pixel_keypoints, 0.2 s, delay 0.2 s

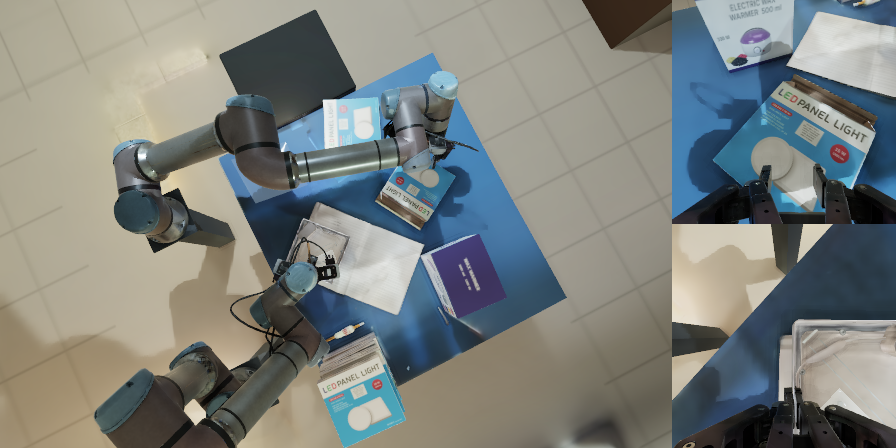R -89 162 1367, 0 10 100, 36 -93 9, 3. L 279 -187 1350, 2 55 84, -100 3 0, 45. Camera 1420, 0 -10 -100

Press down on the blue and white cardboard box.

R475575471476577474478571473 L595370500579412500597411500
